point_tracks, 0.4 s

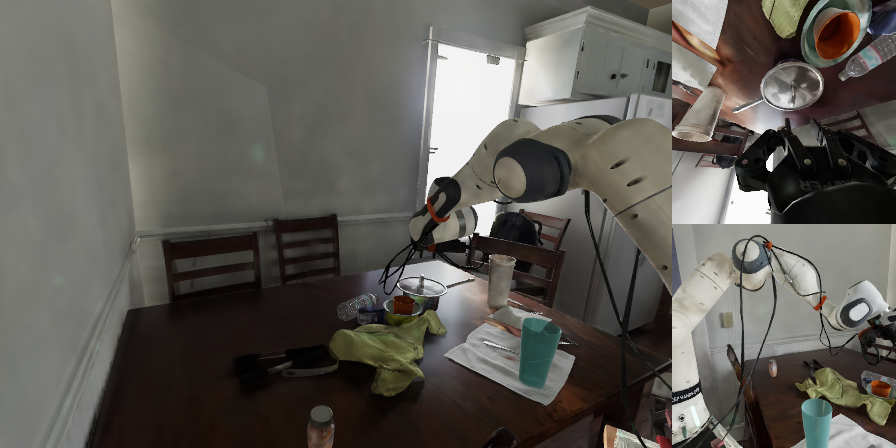R 328 110 1176, 5 67 74, -99 -7 13, 41. Camera 586, 3 -98 -21
0: (433.0, 232.9, 1.088)
1: (436.1, 255.4, 1.172)
2: (418.6, 254.1, 1.180)

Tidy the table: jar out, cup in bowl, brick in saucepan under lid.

0: (432.7, 233.4, 1.089)
1: (435.9, 255.8, 1.174)
2: (418.4, 254.5, 1.182)
